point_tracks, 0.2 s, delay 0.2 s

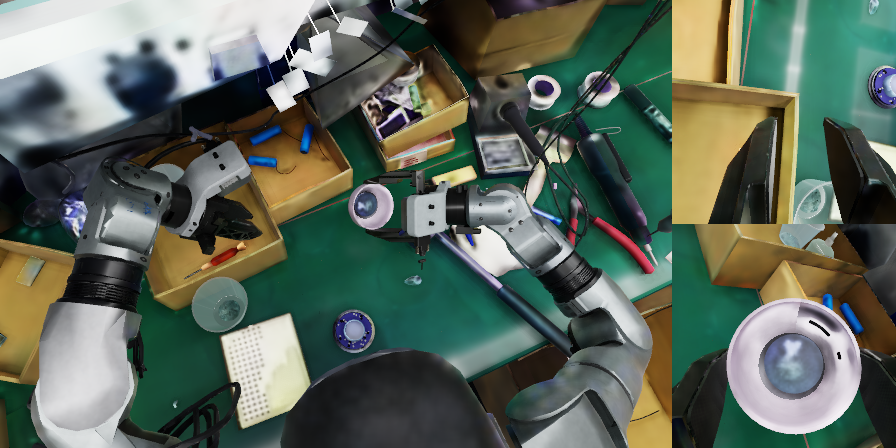R 52 -25 607, -91 -2 41, -5 -99 -15, 64. L -112 1 557, 60 19 78, 47 70 -54, 26. Camera 651, 0 -36 -93
0: (459.5, 206.5, 0.558)
1: (373.6, 235.4, 0.614)
2: (371.7, 176.6, 0.601)
10: (166.8, 203.7, 0.464)
11: (256.9, 236.9, 0.545)
12: (244.0, 212.4, 0.569)

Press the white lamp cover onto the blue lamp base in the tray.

0: (473.2, 223.0, 0.530)
1: (375.6, 240.3, 0.566)
2: (378.1, 188.6, 0.534)
10: (187.1, 215.4, 0.471)
11: (289.3, 250.8, 0.515)
12: (277.6, 216.7, 0.559)
